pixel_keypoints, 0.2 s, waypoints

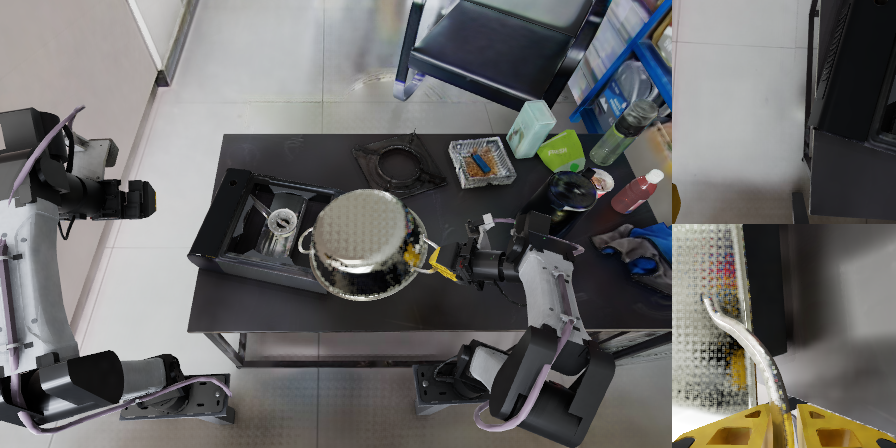R 208 77 810, -76 -1 65, 53 57 63, 8. L -384 -35 687, -3 6 100, 100 -5 4, 94. Camera 889, 1 -51 -86

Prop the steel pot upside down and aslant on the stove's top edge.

R651587556598588570602596557 L239457500
